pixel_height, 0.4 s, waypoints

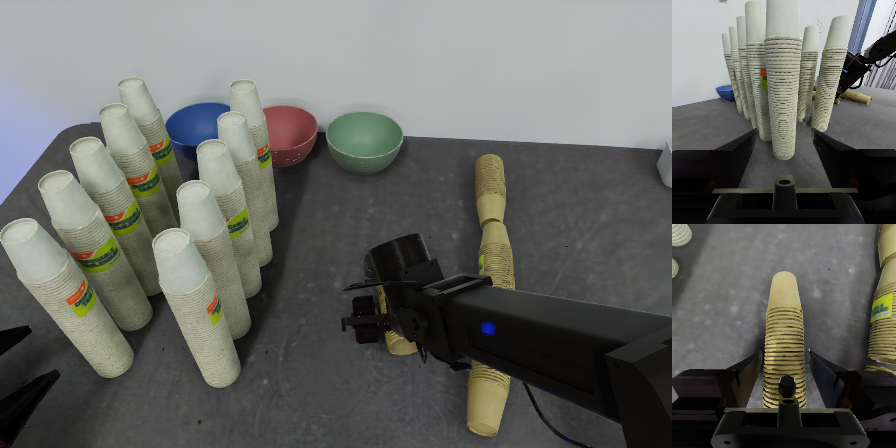R 93 587 366, -1 84 54, 100 -4 8, 65. L -352 505 261, 70 11 71, 71 0 -70, 76. Camera 607, 0 73 68, 100 0 0

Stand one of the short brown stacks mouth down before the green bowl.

R399313023502500501501 L034356102500500500501
